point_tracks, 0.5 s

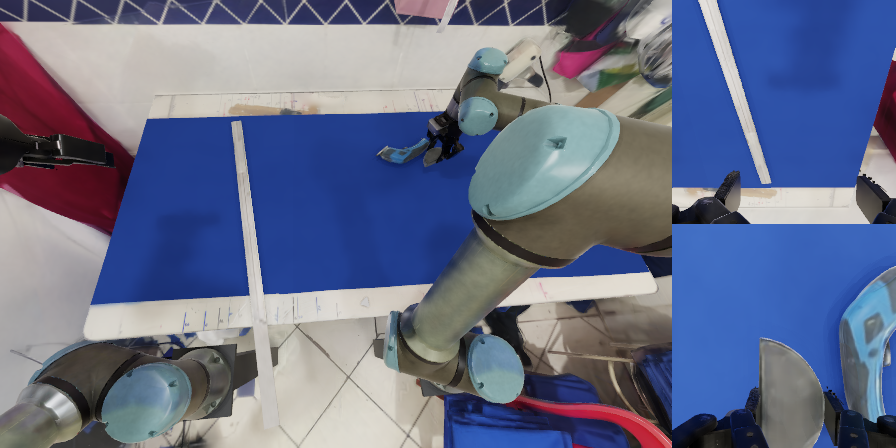R 335 -237 852, -4 41 91, -46 -82 35, 49. L -416 -102 414, -7 -6 100, -100 5 -6, 88. Camera 763, 4 -41 -91
0: (451.7, 126.3, 0.743)
1: (441.6, 161.1, 0.840)
2: (429.4, 146.3, 0.864)
10: (-13.6, 142.4, 0.295)
11: (47.2, 162.7, 0.411)
12: (116.9, 160.7, 0.418)

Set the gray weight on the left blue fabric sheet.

0: (429.8, 114.5, 0.740)
1: (419.1, 146.2, 0.845)
2: (413.4, 140.5, 0.854)
